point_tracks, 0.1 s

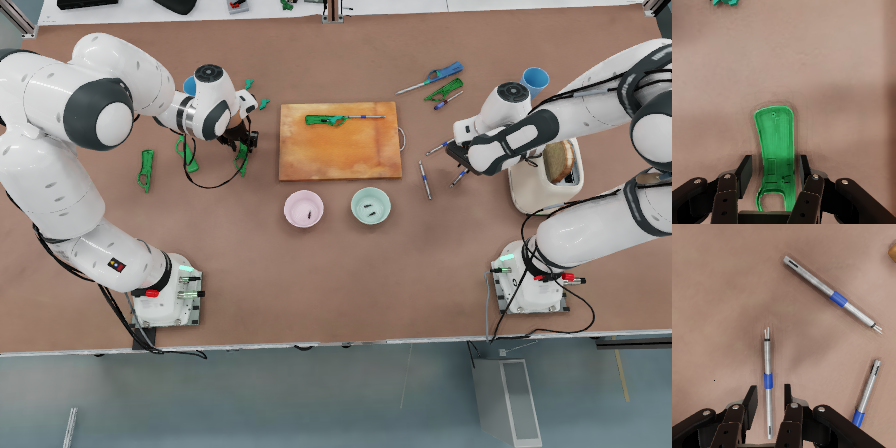R 408 -181 1173, 1 34 94, -74 -63 23, 30. L -311 -251 1238, 0 33 94, 99 10 -4, 51. Camera 1098, -1 -33 -94
0: (478.8, 146.2, 1.060)
1: (472.0, 171.2, 1.167)
2: (458.9, 161.8, 1.178)
10: (233.2, 128.1, 1.124)
11: (253.2, 149.7, 1.236)
12: (232.2, 147.7, 1.239)

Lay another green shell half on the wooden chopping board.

0: (478.7, 146.2, 1.060)
1: (471.9, 171.2, 1.167)
2: (458.8, 161.7, 1.179)
10: (233.7, 127.4, 1.122)
11: (254.1, 148.9, 1.234)
12: (232.9, 147.6, 1.237)
